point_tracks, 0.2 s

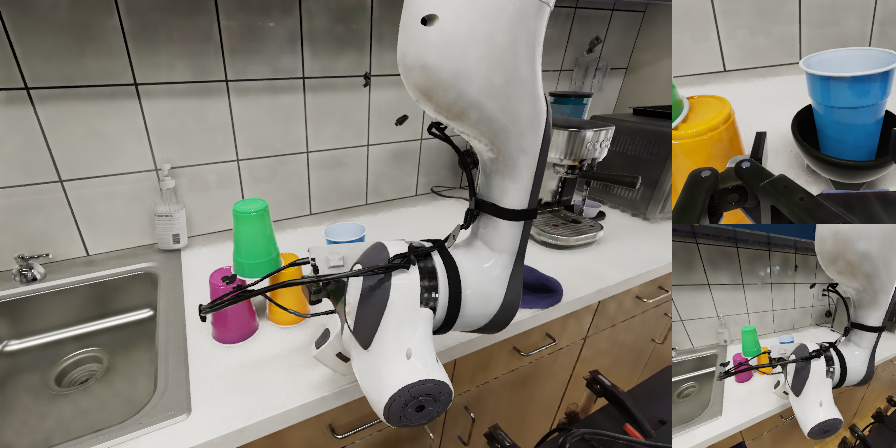R 5 81 646, -21 -26 94, 98 -8 19, 87. Camera 451, -1 -90 -43
0: (355.7, 297.4, 0.533)
1: (310.2, 270.7, 0.636)
2: (366.3, 264.6, 0.657)

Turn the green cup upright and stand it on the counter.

0: (343.7, 295.4, 0.478)
1: (296.5, 266.4, 0.581)
2: (358.3, 259.5, 0.601)
